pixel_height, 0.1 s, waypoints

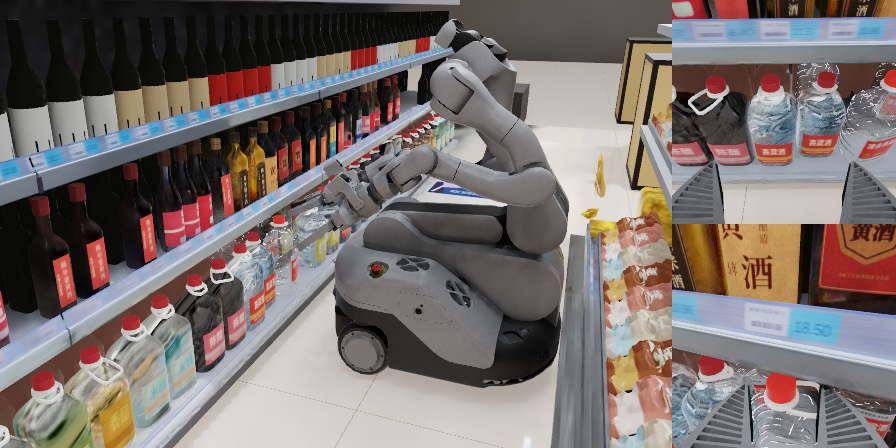R -138 615 1828, -91 42 4, 5 0 100, 64. L -70 606 1538, -70 65 29, 39 0 92, 119. Camera 905, 0 34 94, 100 0 0

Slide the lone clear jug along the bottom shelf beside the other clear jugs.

R305206301500500499502
